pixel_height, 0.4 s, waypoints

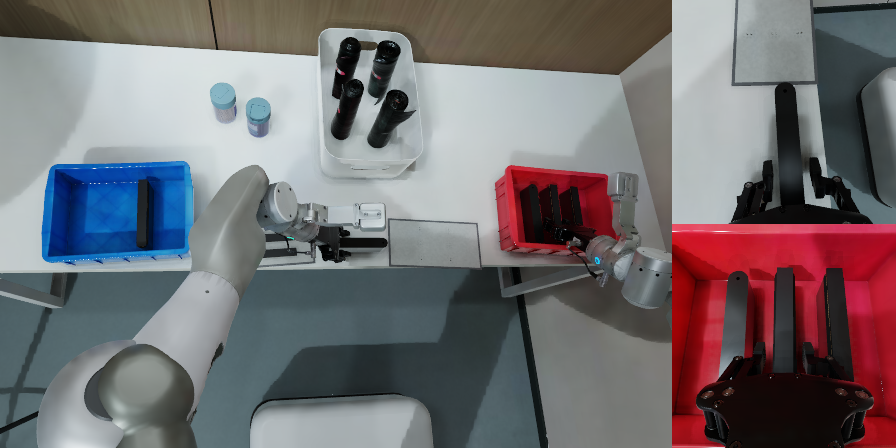R 608 831 284, 1 80 60, 100 0 -2, 35. L 142 838 225, 60 80 2, 4 -1 -100, 35. Camera 875, 14 94 30, 99 -15 0

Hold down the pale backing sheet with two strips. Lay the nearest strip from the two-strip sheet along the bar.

R562218059500500500501 L345240057500500500501
